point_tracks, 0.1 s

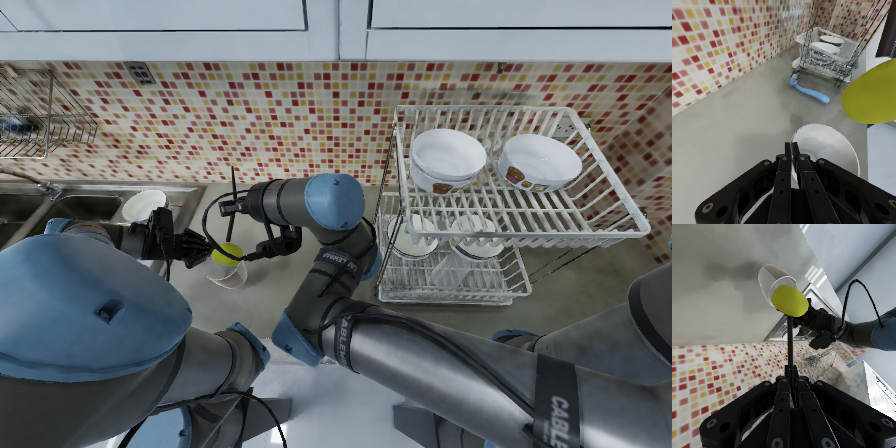R -219 -40 536, -74 -1 67, -66 22 -72, 6. L -338 73 707, 70 15 70, 46 66 -60, 6. Camera 758, -2 -57 -82
0: (265.1, 203.0, 0.455)
1: (240.3, 204.5, 0.545)
2: (229.0, 206.4, 0.527)
10: (168.2, 245.9, 0.623)
11: (218.3, 252.9, 0.699)
12: (216.7, 246.3, 0.715)

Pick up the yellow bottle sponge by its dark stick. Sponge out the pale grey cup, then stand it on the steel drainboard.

0: (264.8, 202.7, 0.454)
1: (238.7, 204.3, 0.542)
2: (229.8, 205.8, 0.528)
10: (168.2, 245.9, 0.623)
11: (218.1, 252.1, 0.701)
12: (216.9, 247.0, 0.713)
